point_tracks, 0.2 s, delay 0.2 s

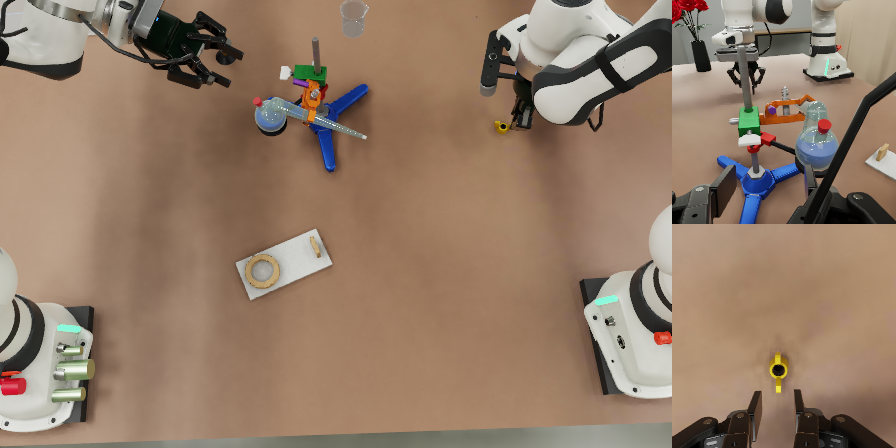R 364 -211 1152, 5 34 94, 23 -92 32, 31. L -188 -282 1040, 89 40 23, -31 89 -33, 61. Camera 1067, -2 -34 -94
0: (533.5, 84.8, 1.040)
1: (515.4, 129.7, 1.144)
2: (518.6, 108.1, 1.161)
10: (169.4, 37.6, 1.013)
11: (224.1, 86.8, 1.027)
12: (240.7, 51.2, 1.054)

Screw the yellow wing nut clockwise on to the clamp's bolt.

0: (527.5, 90.5, 1.059)
1: (508.4, 133.9, 1.164)
2: (511.5, 112.8, 1.181)
10: (169.5, 37.6, 1.013)
11: (224.3, 86.9, 1.027)
12: (240.9, 51.4, 1.054)
